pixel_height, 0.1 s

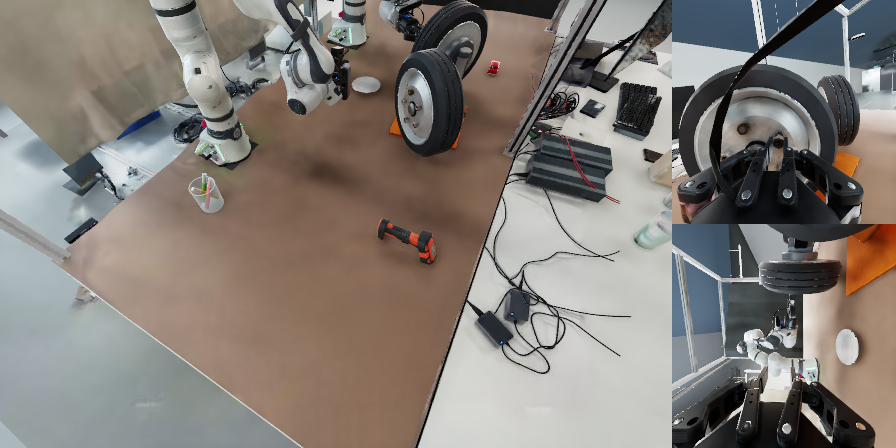R 23 602 1179, 47 0 88, 0 100 0, 40. L 375 636 1375, 43 0 -90, -89 13 -43, 20. Camera 863, -2 83 56, 100 2 0

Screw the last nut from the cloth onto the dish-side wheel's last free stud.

R345057261500500500501 L427039230499501499480
